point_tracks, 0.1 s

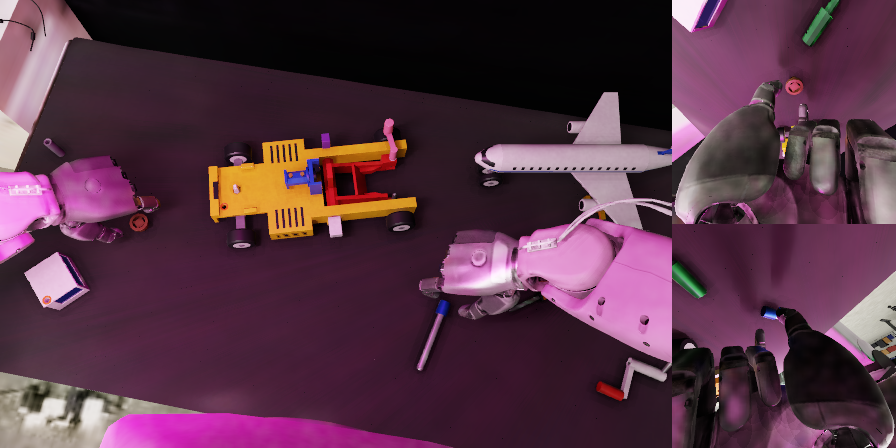R 173 115 762, -5 43 90, 83 52 -19, 35, tips -49 -74 199, -46 -118 199, -26 -78 97, -6 -81 91, 13 -87 80. L -320 -8 787, -11 18 98, 70 -68 21, 45, tips -53 72 195, -54 126 195, -28 80 95, -8 83 91, 11 89 80. Camera 802, 0 -30 -95
0: (474.8, 273.5, 0.654)
1: (435.0, 290.7, 0.767)
2: (466.8, 310.4, 0.757)
3: (-0.049, -0.074, 0.199)
4: (-0.046, -0.118, 0.199)
5: (-0.026, -0.078, 0.097)
6: (-0.006, -0.081, 0.091)
7: (0.013, -0.087, 0.080)
10: (104.2, 201.0, 0.669)
11: (146.2, 204.7, 0.793)
12: (113.4, 232.9, 0.780)
13: (-0.053, 0.072, 0.195)
14: (-0.054, 0.126, 0.195)
15: (-0.028, 0.080, 0.095)
16: (-0.008, 0.083, 0.091)
17: (0.011, 0.089, 0.080)

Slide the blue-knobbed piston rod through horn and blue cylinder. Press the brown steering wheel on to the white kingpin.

0: (474.9, 273.5, 0.654)
1: (434.2, 290.1, 0.767)
2: (467.4, 310.7, 0.757)
4: (-0.046, -0.117, 0.199)
10: (104.4, 201.0, 0.669)
11: (146.9, 204.3, 0.794)
12: (113.1, 233.3, 0.780)
16: (-0.009, 0.083, 0.091)
